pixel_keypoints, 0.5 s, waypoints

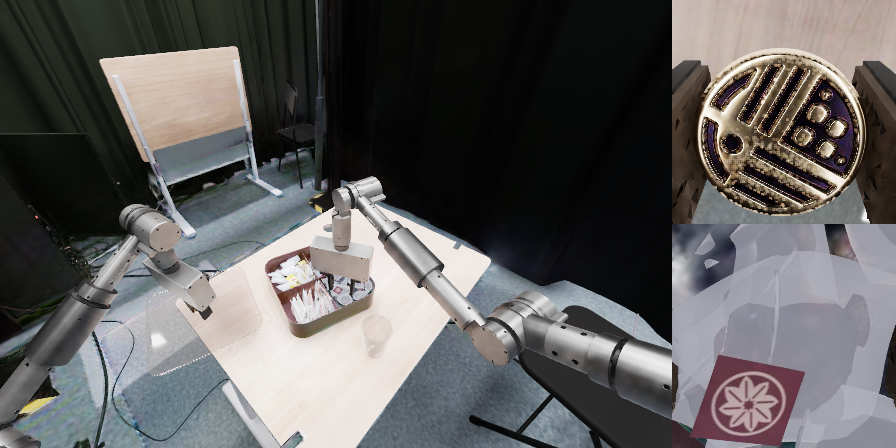R 16 178 792, 1 77 63, 95 18 -24, 50. L -332 210 708, 6 74 67, 86 30 -41, 33. Base. Camera 675, 0 -80 -61

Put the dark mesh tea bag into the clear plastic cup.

R507553503500596497513601506 L345583500368630510363624490 B500500500
